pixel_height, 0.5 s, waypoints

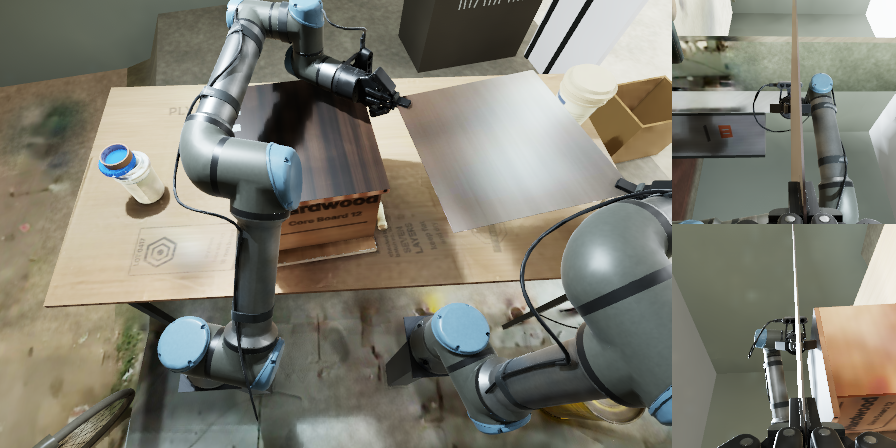R 545 555 385, -78 5 62, 4 100 -3, 4. L 158 583 632, 85 -5 -53, -4 -100 3, 4. Camera 1014, 0 88 48, 100 0 0

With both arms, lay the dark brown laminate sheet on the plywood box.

R616183459500497500497 L397104434501496500497
